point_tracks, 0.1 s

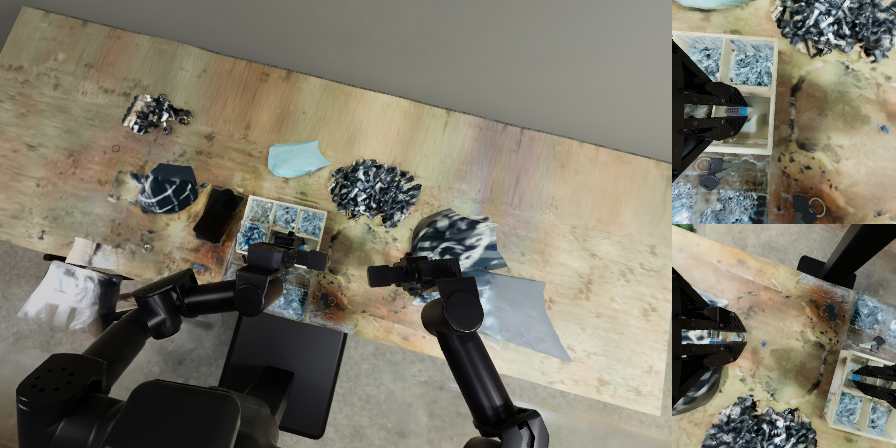R 167 139 963, -14 16 98, -7 -99 15, 14. L -110 69 1070, 18 -2 98, -17 98 5, 15. Camera 1086, 0 -17 -99
0: (412.6, 273.7, 0.846)
1: (397.8, 281.1, 0.961)
2: (396.6, 268.6, 0.966)
10: (287.0, 250.5, 0.952)
11: (298.8, 252.5, 1.071)
12: (300.6, 241.3, 1.069)

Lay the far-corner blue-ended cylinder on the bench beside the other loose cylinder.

0: (412.6, 273.7, 0.846)
1: (397.6, 278.5, 0.962)
2: (396.8, 271.1, 0.965)
10: (286.7, 250.1, 0.953)
11: (298.6, 249.8, 1.071)
12: (299.6, 243.3, 1.070)
